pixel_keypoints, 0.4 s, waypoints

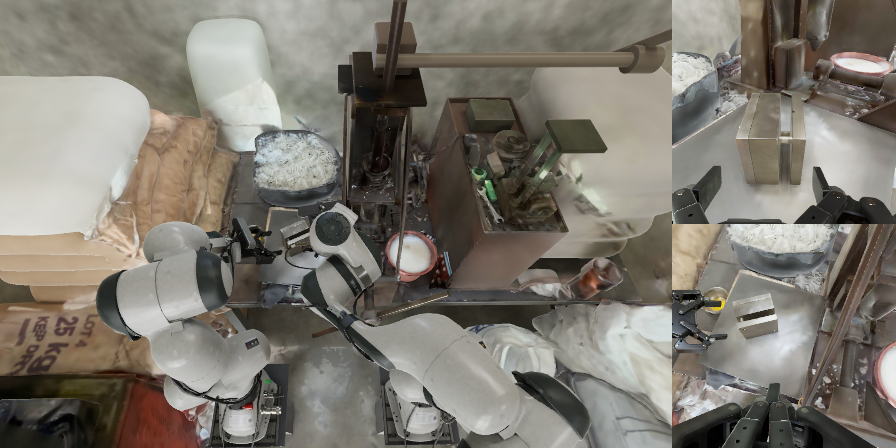R -35 65 1016, -8 15 98, 98 -16 11, 1. L -214 67 1257, 75 -9 65, 49 73 -47, 89. Camera 1266, 0 -54 -84

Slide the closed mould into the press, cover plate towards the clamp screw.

R492531499489536500493535499 L410534500447547498435509502
